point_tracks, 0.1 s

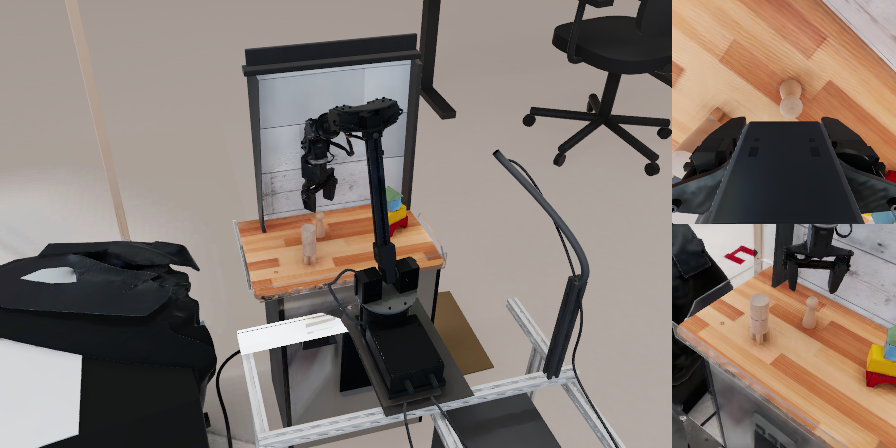R -35 -50 1339, 0 83 56, 59 -45 67, 55. Camera 839, 0 -81 -59
0: (318.7, 148.6, 1.272)
1: (308.3, 207.8, 1.314)
2: (330.1, 192.4, 1.364)

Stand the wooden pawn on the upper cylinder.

0: (318.9, 150.4, 1.278)
1: (308.4, 209.3, 1.320)
2: (330.3, 193.7, 1.371)
